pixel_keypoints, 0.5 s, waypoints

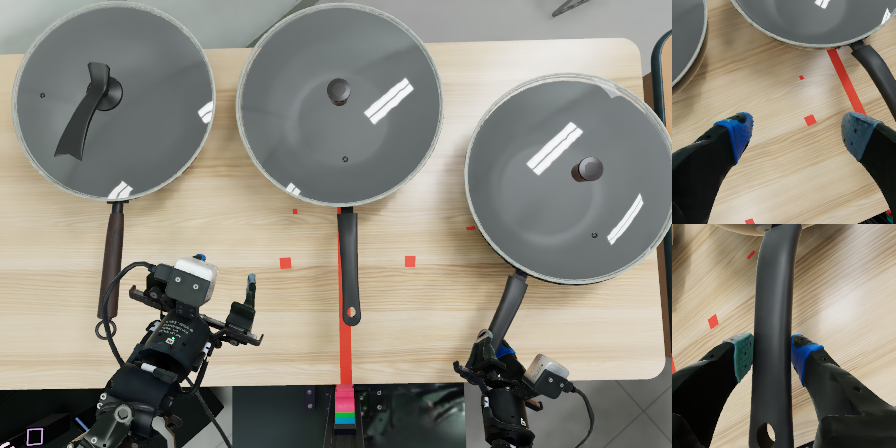R 240 175 745, 9 -70 71, 82 45 34, 25. L -145 60 636, 26 -60 76, 94 34 -5, 65. Camera 851, -2 -9 -100

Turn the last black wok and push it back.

R800819477739706485749704474 L345675500423586500360551500
